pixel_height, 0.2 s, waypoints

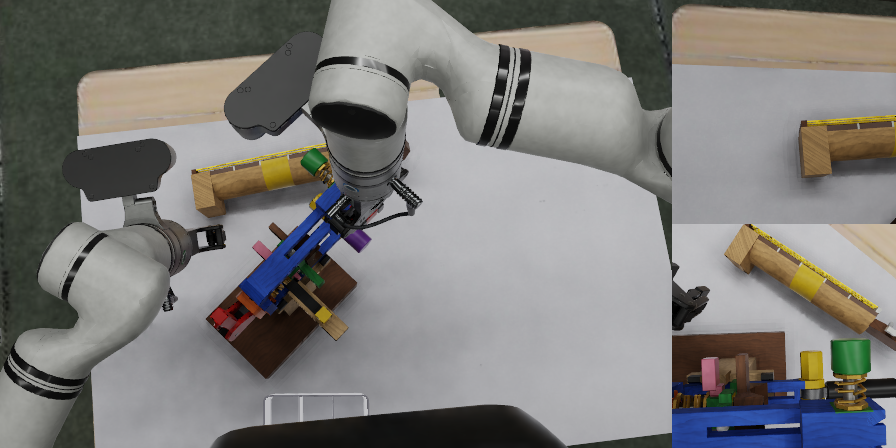R 31 742 158, 4 100 -4, 70 1 72, 18. L -165 865 153, 3 97 25, 99 -7 12, 33. Camera 1018, 0 98 19, 100 0 0

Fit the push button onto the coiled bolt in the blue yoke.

R367211276500500500482 L194237148499496499501
